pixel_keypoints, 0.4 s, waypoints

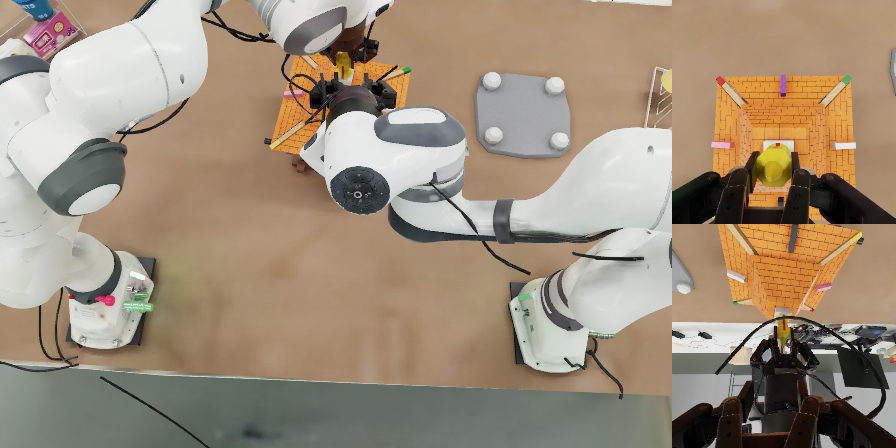R 27 -251 861, 0 -60 80, -100 0 0, 47. L 18 -347 1049, 3 10 99, 98 19 -5, 34. Camera 1205, 2 -35 -94

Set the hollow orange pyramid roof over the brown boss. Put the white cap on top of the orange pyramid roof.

R517328500535285500495285500 L508217504514259504504256503
